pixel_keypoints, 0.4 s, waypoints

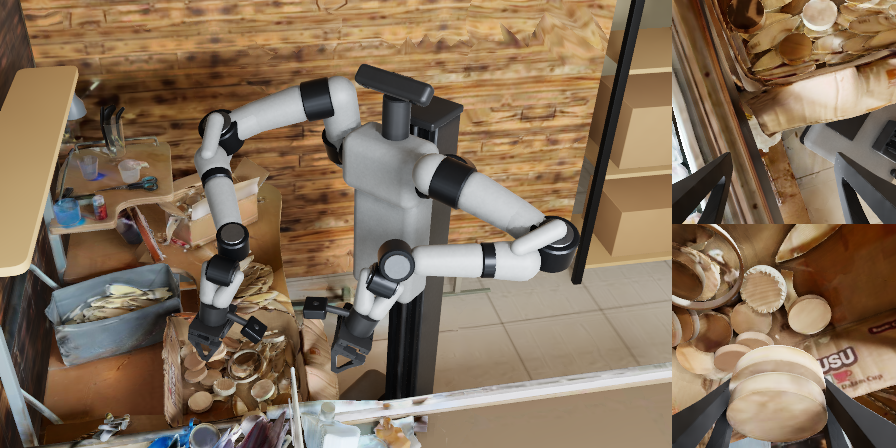R -260 257 1620, -16 80 58, -28 53 -80, 49. L 6 255 1513, -40 72 57, 14 -57 81, 64. Base. Camera 1267, 0 -83 -56

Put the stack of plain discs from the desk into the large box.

R381676472378733462374747482 L529636500507672502500721498 B500500500
